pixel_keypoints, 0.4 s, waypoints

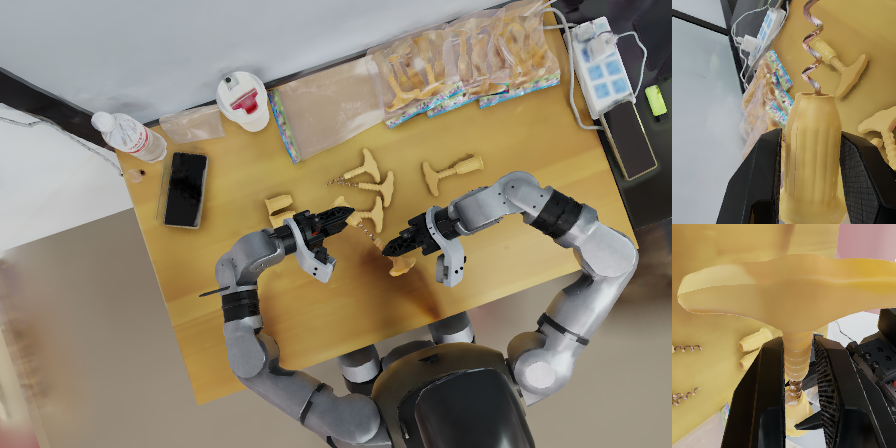R 91 43 753, -69 39 61, -59 19 -79, 12. L 21 -10 785, 87 -34 37, -15 53 84, 24. Camera 978, 1 -4 -100

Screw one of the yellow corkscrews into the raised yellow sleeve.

R611491506554531499548535512 L452530498513499485515489511
